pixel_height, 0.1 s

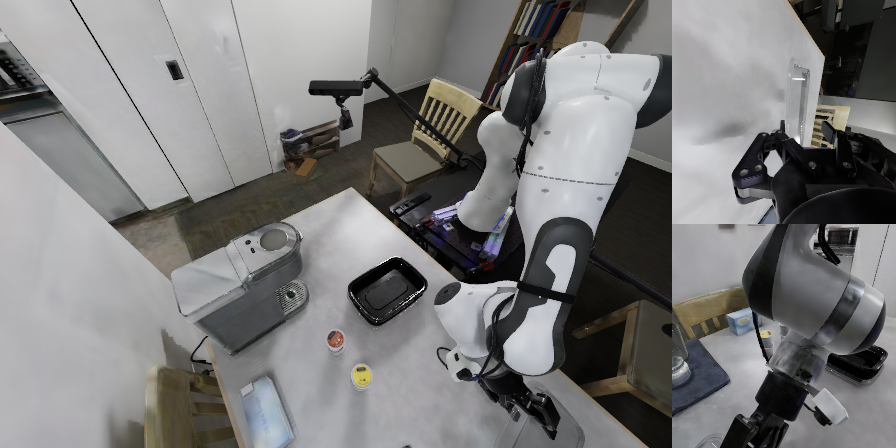R 421 684 24, 55 57 -60, 38 -82 -43, 67. Camera 746, 0 75 66, 100 0 0

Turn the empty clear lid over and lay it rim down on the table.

R524424041518502515499
